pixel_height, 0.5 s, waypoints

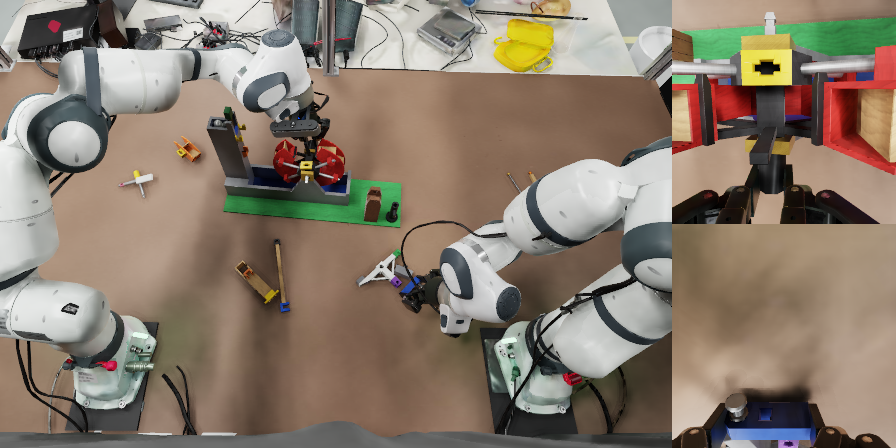R 229 1075 342, -36 86 36, -71 0 -71, 65. L -51 939 724, 17 99 -2, -98 17 9, 23. Camera 1092, 2 90 45, 100 -2 0

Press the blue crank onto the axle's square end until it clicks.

R413283054500500500460 L312149148498501502477
